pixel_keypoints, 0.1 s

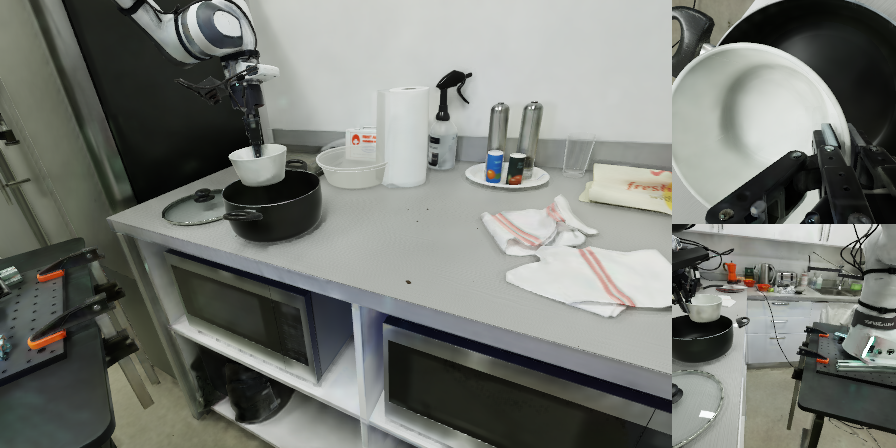R -192 -169 843, 14 97 22, -24 -18 95, 7. Camera 390, -8 -89 -45

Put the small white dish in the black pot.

R411320491421396496421396488
